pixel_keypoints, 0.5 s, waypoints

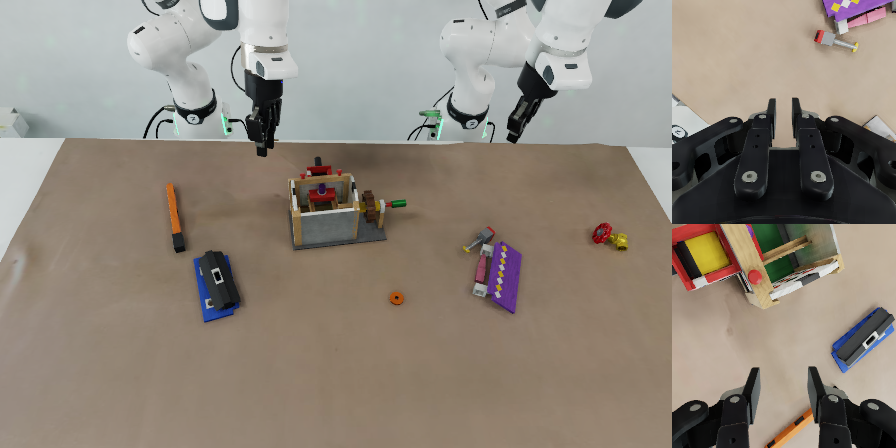R -153 -165 940, -7 82 57, -25 54 -81, 41. L 373 -187 909, -3 60 80, -63 61 -48, 17. Camera 853, 3 -60 -80

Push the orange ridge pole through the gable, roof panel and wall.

R396320410407385434390405448 L700293500673374498682359502
